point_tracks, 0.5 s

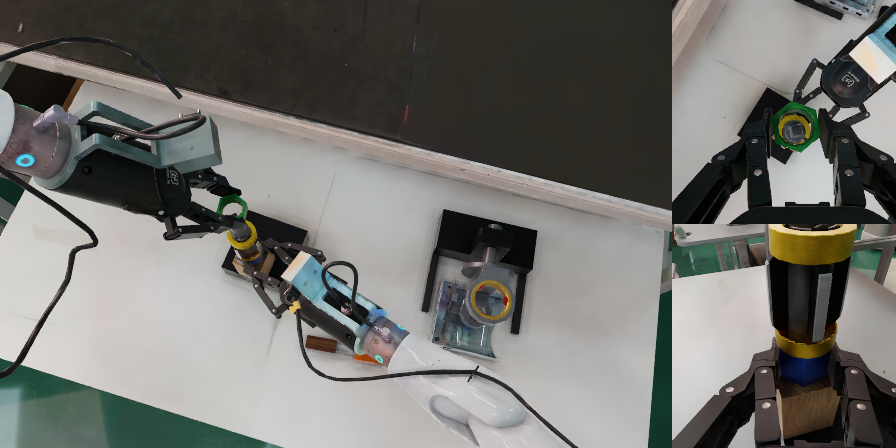R -134 44 849, -77 -44 45, 60 -75 28, 35. L -132 -20 687, 52 20 83, 20 92 -34, 37. Camera 931, 0 -35 -94
0: (308.1, 290.1, 0.795)
1: (239.9, 265.6, 0.841)
2: (262.1, 238.9, 0.856)
10: (157.9, 184.3, 0.587)
11: (235.8, 229.0, 0.677)
12: (229.9, 188.3, 0.697)

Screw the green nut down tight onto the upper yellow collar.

0: (308.1, 290.3, 0.795)
1: (247.1, 257.0, 0.846)
2: (255.2, 247.3, 0.852)
10: (162.4, 194.5, 0.609)
11: (235.6, 222.8, 0.705)
12: (233.6, 208.9, 0.712)
